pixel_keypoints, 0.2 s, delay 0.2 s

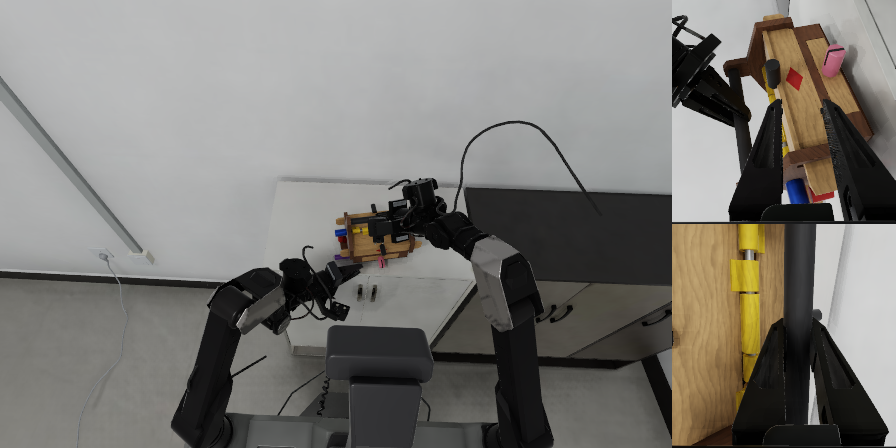R 114 -14 973, -54 -8 84, -11 -98 -16, 16. L 53 115 946, 88 -27 40, -18 57 80, 25. Camera 927, 0 -56 -83

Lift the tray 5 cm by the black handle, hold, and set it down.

R579482461544478461543467461 L478592500519576503523561497
